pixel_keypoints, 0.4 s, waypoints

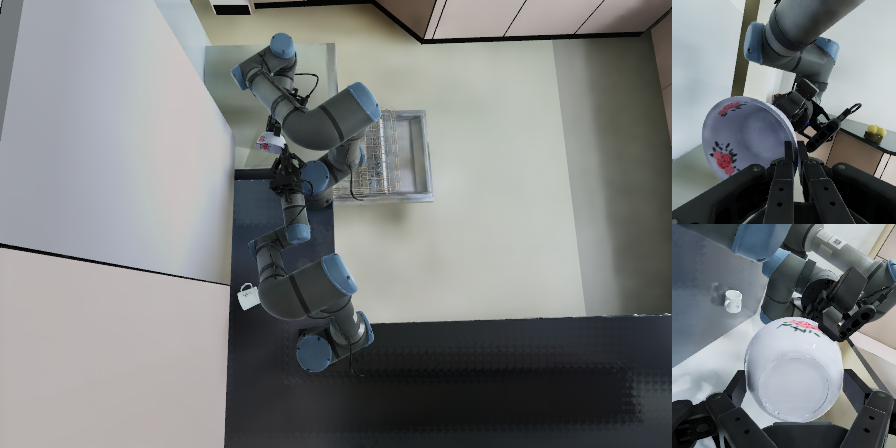R -216 -286 1343, -14 98 -11, 42 -4 -91, 88. L -172 -256 1327, -17 -96 21, 95 -22 -22, 6. Camera 2418, 0 -20 -98

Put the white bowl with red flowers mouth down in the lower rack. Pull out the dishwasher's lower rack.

R443326500434379487440372514 L455437500452386501447387499
